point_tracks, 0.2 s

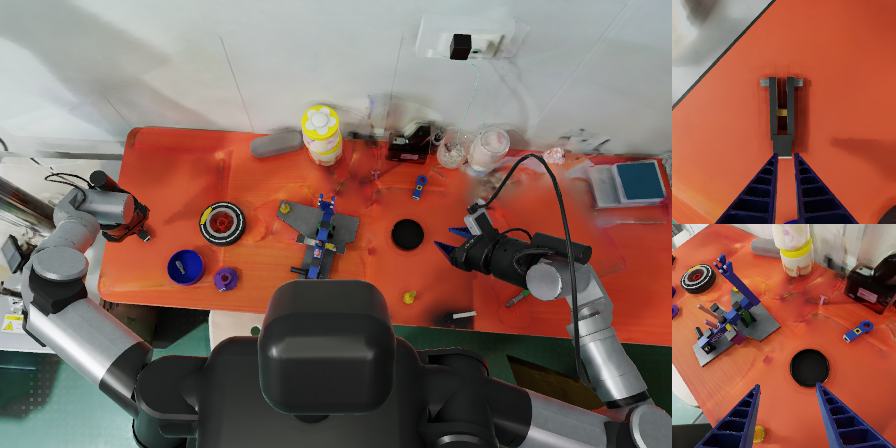R 248 28 1035, -59 -29 76, 74 -57 36, 50. L -543 13 1239, -16 15 98, 70 -68 22, 16. Camera 1244, 0 -31 -95
0: (489.0, 254.1, 0.944)
1: (434.6, 245.2, 1.022)
2: (454.6, 227.6, 1.047)
10: (124.7, 222.1, 1.122)
11: (142.7, 224.4, 1.243)
12: (132.2, 233.4, 1.235)

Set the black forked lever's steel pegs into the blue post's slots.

0: (489.0, 254.2, 0.944)
1: (434.6, 245.3, 1.022)
2: (454.7, 227.6, 1.047)
10: (125.3, 222.6, 1.126)
11: (147.6, 221.0, 1.251)
12: (128.3, 237.7, 1.236)
